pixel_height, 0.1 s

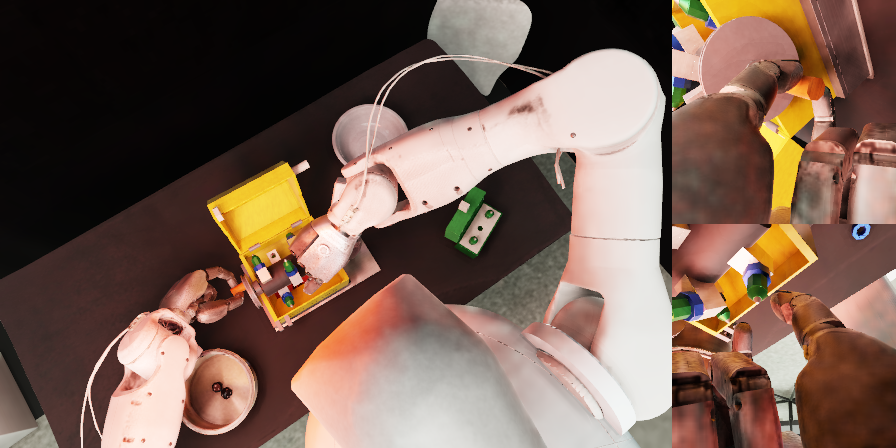R -25 857 153, -13 99 1, 86 11 51, 26, tips -52 -75 196, -49 -109 197, -28 -77 96, -8 -81 89, 10 -88 81. L -196 945 131, 64 76 12, -57 37 74, 15, tips -49 81 192, -48 104 192, -29 79 95, -10 81 92, 9 87 81. Camera 1038, 0 96 27, 100 0 0

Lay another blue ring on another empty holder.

R325264181501503499503t501499500i500501500 L237289095500500500485t500500500
